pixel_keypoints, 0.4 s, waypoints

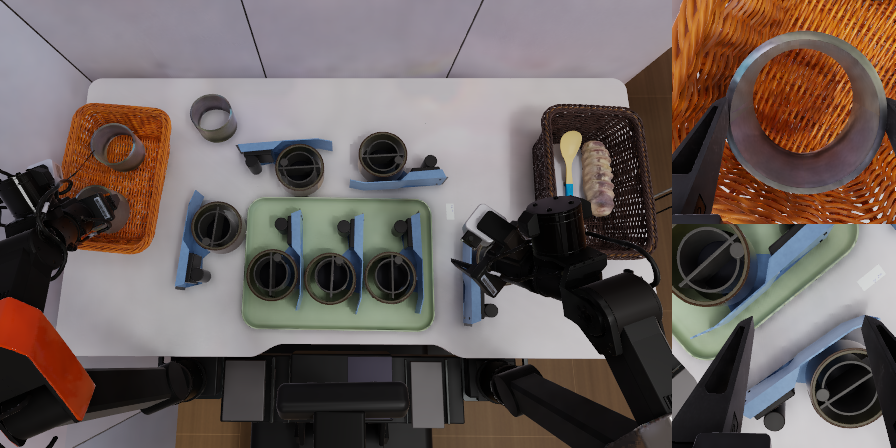R 211 38 664, -40 -16 90, 64 -75 15, 57. L -455 -33 780, -19 -29 94, 92 -37 7, 82. Camera 847, -1 -20 -98

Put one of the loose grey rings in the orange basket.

R692564500615565499646506501 L238502519279468515248486519
